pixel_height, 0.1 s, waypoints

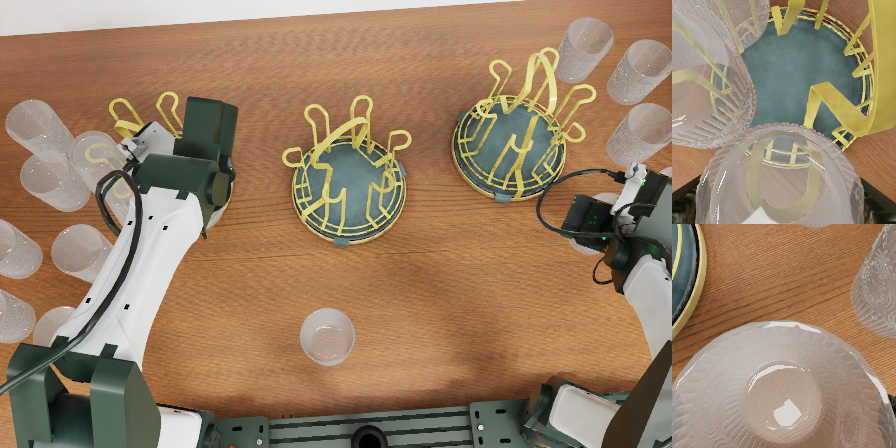R 403 826 299, 22 82 53, 93 0 -37, 93. L -234 743 326, -40 84 38, 65 -3 76, 68. Camera 903, -2 94 34, 100 2 0

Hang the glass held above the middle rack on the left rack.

R606221077500500500501 L184186156500501498459
